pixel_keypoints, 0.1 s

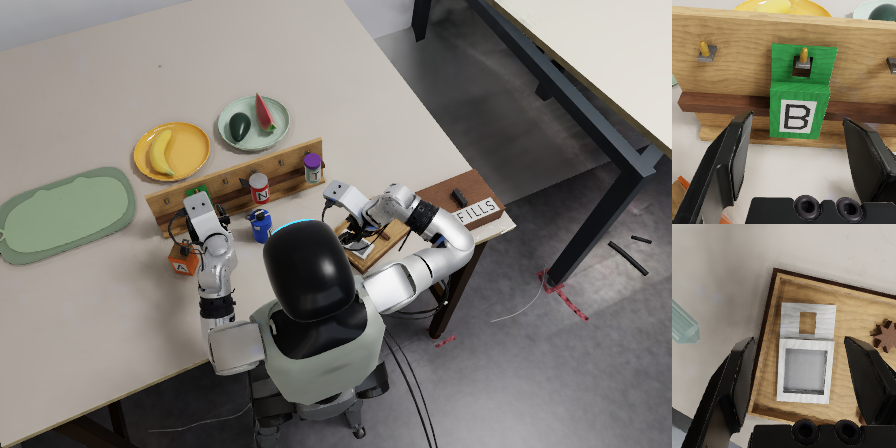R 27 18 1226, -40 28 87, 54 -70 47, 56. L -294 -28 1181, -39 -54 75, 91 -33 23, 56. Camera 1104, 1 -54 -84

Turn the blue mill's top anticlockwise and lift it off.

R520493516480529501495490508 L380529500387474501352493501
